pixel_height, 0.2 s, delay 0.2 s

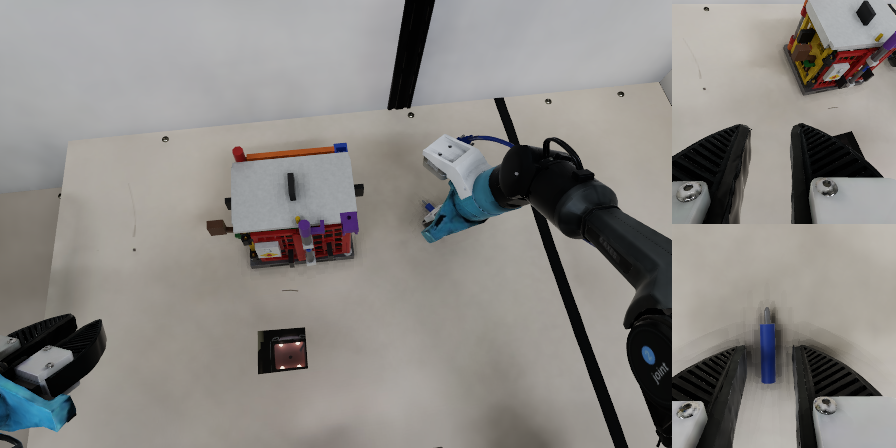R 170 671 325, -22 94 26, 76 0 65, 30. L -267 488 100, 35 62 70, 94 -26 -24, 23. Camera 686, 0 91 42, 100 0 0

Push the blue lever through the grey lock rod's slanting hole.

R441213015500500500495 L079331199
